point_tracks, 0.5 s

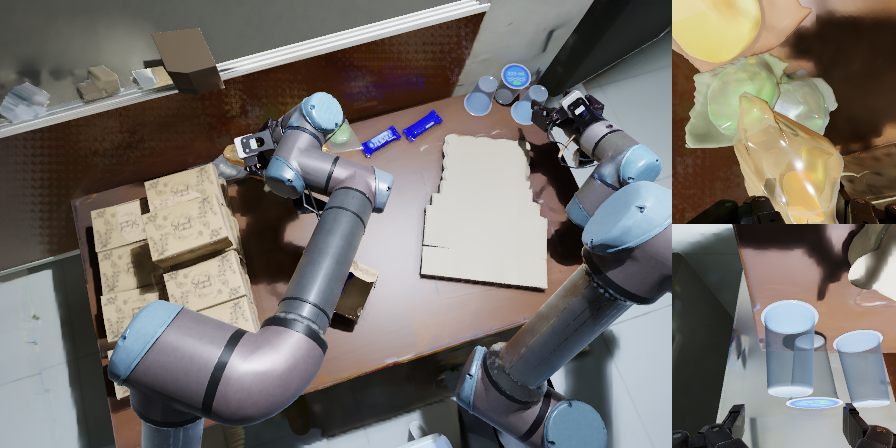R 502 -296 1163, -26 -64 72, -95 29 -9, 79. L -194 -150 1140, -57 16 81, -14 95 -29, 47. Camera 1146, 0 -30 -95
0: (580.5, 123.6, 1.076)
1: (568.2, 93.0, 1.168)
2: (529.7, 104.1, 1.159)
10: (276.1, 143.8, 1.043)
11: (249.0, 172.4, 1.130)
12: (254.6, 146.1, 1.149)

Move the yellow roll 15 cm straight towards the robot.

0: (580.5, 123.7, 1.076)
1: (568.3, 93.0, 1.168)
2: (529.6, 104.2, 1.159)
10: (276.0, 143.5, 1.041)
11: (248.8, 172.0, 1.129)
12: (254.4, 146.0, 1.148)
